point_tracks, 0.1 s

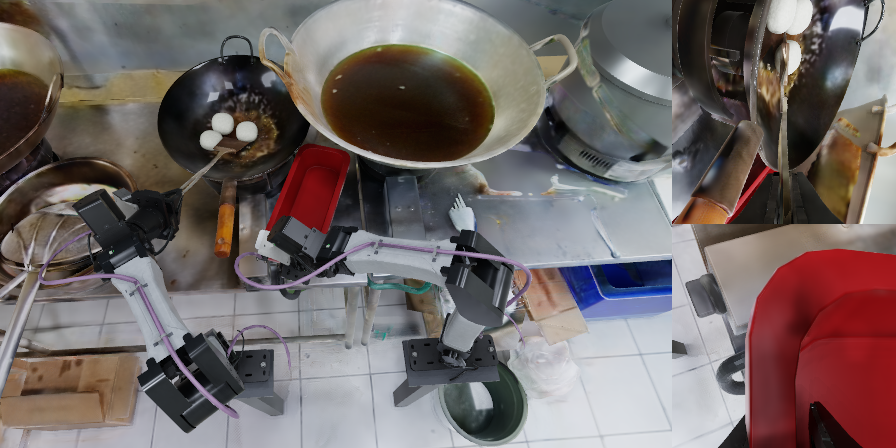R -110 80 915, -45 11 89, 27 -93 25, 20. L -334 -61 842, 24 -57 78, 4 -80 -60, 5. Camera 991, 0 -49 -87
0: (308.0, 257.2, 0.809)
1: (285.1, 267.4, 0.910)
2: (290.4, 250.9, 0.920)
10: (141.9, 228.1, 0.748)
11: (176.0, 189.9, 0.834)
12: (178.4, 199.9, 0.849)

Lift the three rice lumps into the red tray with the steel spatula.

0: (308.1, 257.3, 0.809)
1: (286.5, 263.3, 0.913)
2: (289.2, 255.0, 0.918)
10: (126.0, 215.4, 0.709)
11: (165.1, 176.3, 0.794)
12: (165.8, 184.3, 0.807)
